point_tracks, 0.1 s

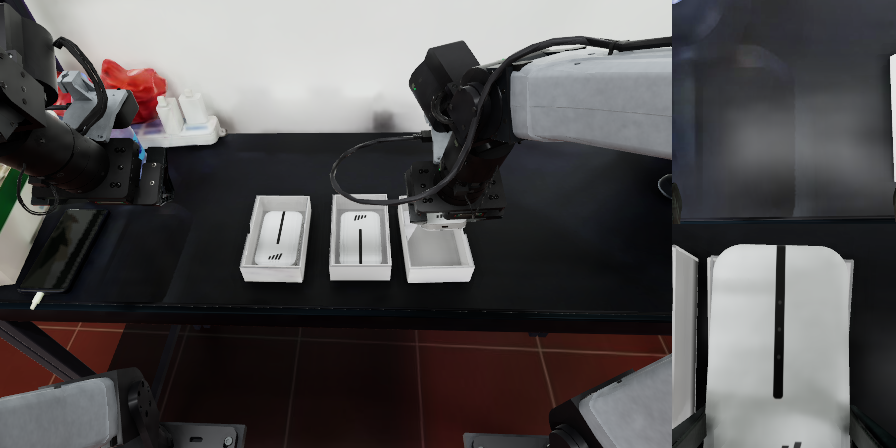R 143 -13 570, 2 38 93, 100 -5 0, 63. L -258 -41 524, 5 20 98, 100 1 -5, 97. Camera 519, -4 -65 -76
0: (465.4, 170.3, 0.459)
1: (411.4, 215.7, 0.570)
2: (472.9, 212.5, 0.570)
10: (61.4, 156.2, 0.407)
11: (174.0, 191.3, 0.521)
12: (82.0, 190.9, 0.527)

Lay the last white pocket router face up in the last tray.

0: (459.9, 185.6, 0.470)
1: (410.9, 236.8, 0.575)
2: (467.4, 234.4, 0.575)
10: (61.3, 156.2, 0.407)
11: (174.3, 191.4, 0.521)
12: (81.7, 191.1, 0.527)
